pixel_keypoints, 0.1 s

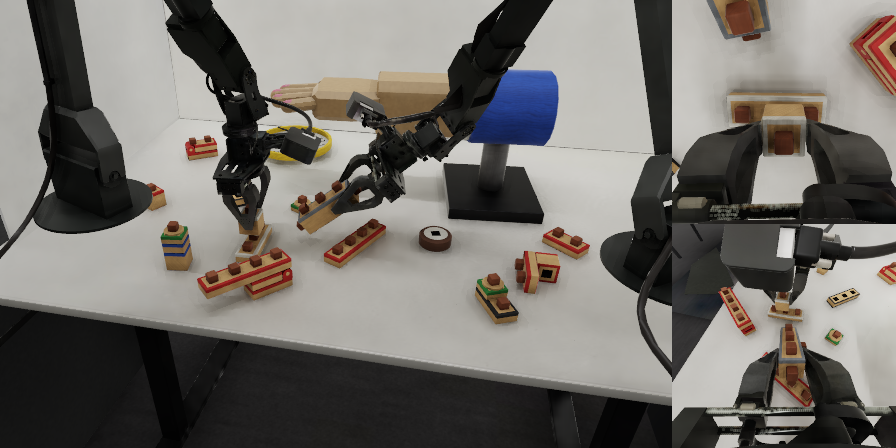R 10 -39 822, -77 55 32, -2 -52 85, 31. L -132 -17 820, 3 86 51, -16 51 -85, 31. Camera 476, 0 -86 -52

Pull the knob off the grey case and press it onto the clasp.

R570394500507467516506458484 L406375505413489522417479490
